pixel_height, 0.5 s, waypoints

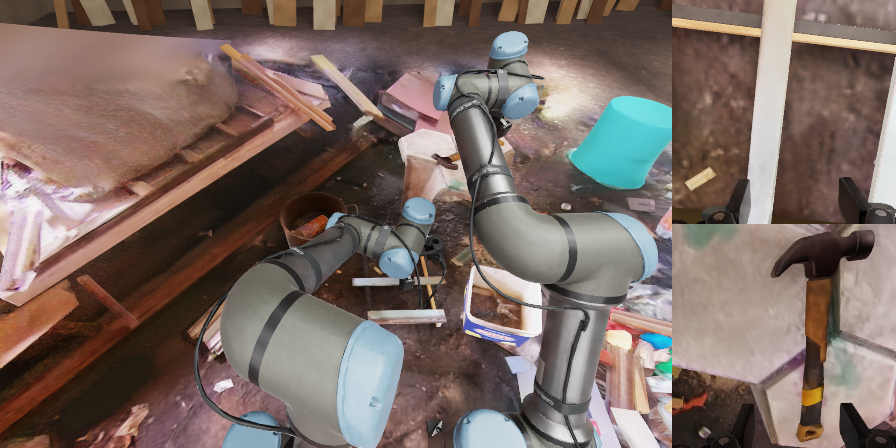R 464 572 866, 21 94 28, -44 -17 88, 60. L 179 844 499, 0 100 -1, 14 -1 -99, 62. Camera 946, -1 76 65, 100 2 0

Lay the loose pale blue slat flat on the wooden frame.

R485133373500500500500 L387312097500437499501
